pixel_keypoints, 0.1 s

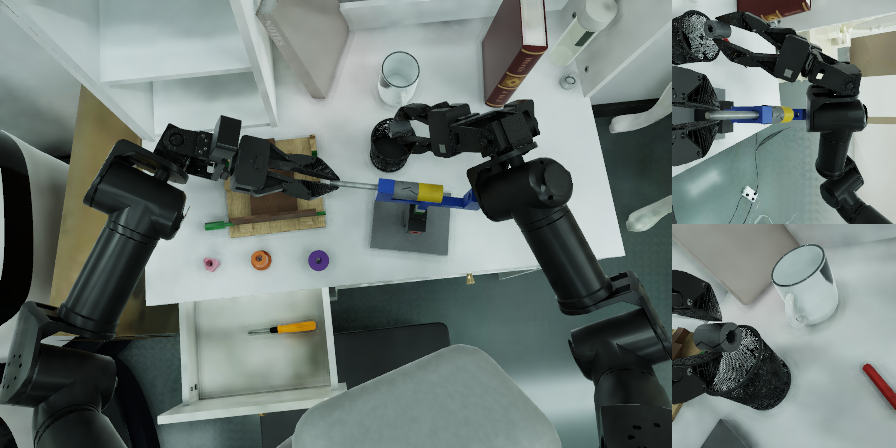R 124 -185 933, -51 -19 84, 21 92 34, 31. L -7 -68 803, 94 17 31, -11 97 -20, 9. Camera 1003, 0 -20 -98

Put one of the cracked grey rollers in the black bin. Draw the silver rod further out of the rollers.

R605364503558334500565389507 L426417500495448501497430499
